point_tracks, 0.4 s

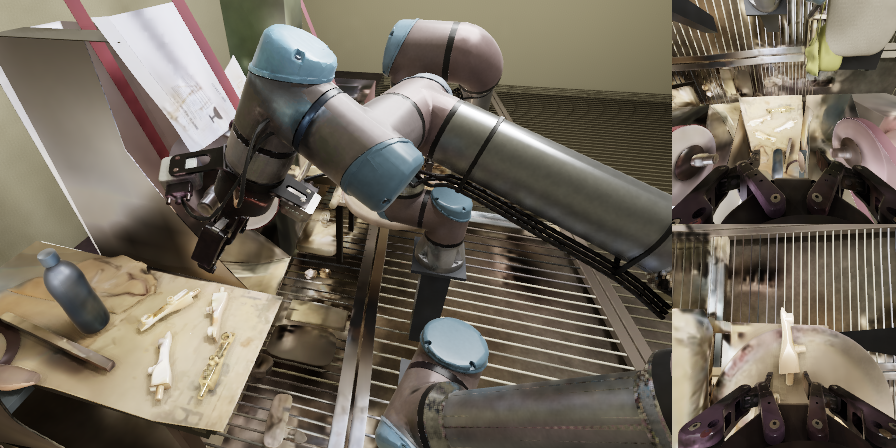R 354 -190 1373, 1 78 62, -22 61 -76, 49. L -172 36 526, -45 64 63, -26 58 -77, 88. Camera 768, -1 -79 -62
0: (431.3, 147.4, 1.299)
1: (426.7, 171.3, 1.399)
2: (426.3, 180.1, 1.347)
10: (244.1, 193.1, 0.450)
11: (201.6, 273.0, 0.484)
12: (238.7, 227.3, 0.567)

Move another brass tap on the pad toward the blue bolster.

0: (404.9, 140.3, 1.326)
1: (402.0, 164.2, 1.427)
2: (401.1, 172.6, 1.374)
